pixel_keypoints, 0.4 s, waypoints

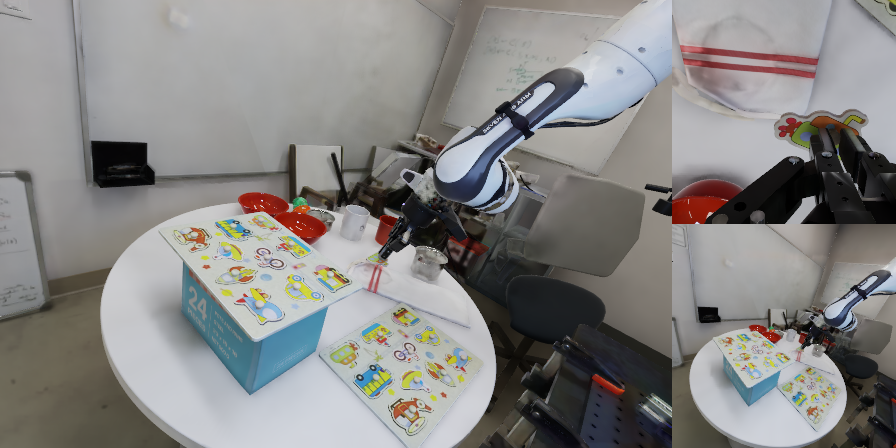R 116 72 790, -53 75 41, -16 38 -91, 12. Camera 485, 24 -88 -42

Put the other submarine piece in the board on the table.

R605522235563583255562592262
